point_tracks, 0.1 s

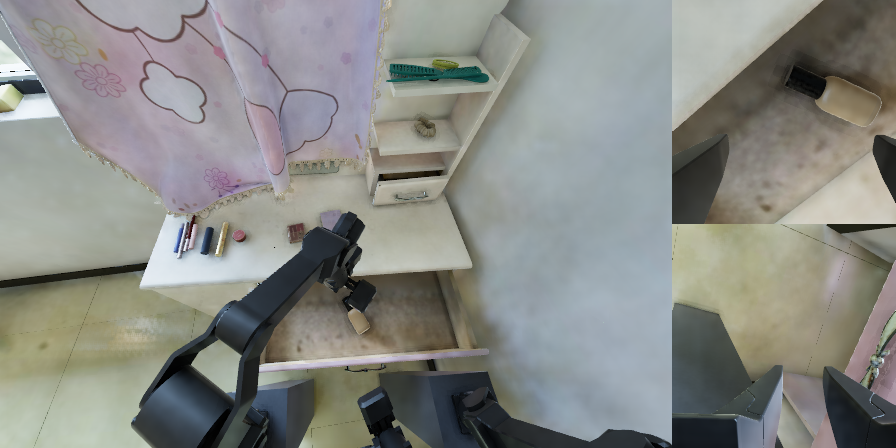R 97 445 539, -15 18 97, -38 -92 11, 21. L 8 162 600, 13 51 85, 81 45 -39, 74. Camera 640, 0 -53 -85
0: (400.0, 460.3, 0.422)
1: (381.7, 427.4, 0.537)
2: (374.5, 409.3, 0.541)
10: (332.5, 271.7, 0.498)
11: (354.4, 297.7, 0.582)
12: (324.6, 277.6, 0.618)

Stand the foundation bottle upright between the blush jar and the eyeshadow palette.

0: (400.0, 460.3, 0.422)
1: (381.8, 427.5, 0.537)
2: (374.5, 409.3, 0.541)
10: (330.6, 294.5, 0.487)
11: (360.3, 309.6, 0.573)
12: (325.2, 304.2, 0.600)
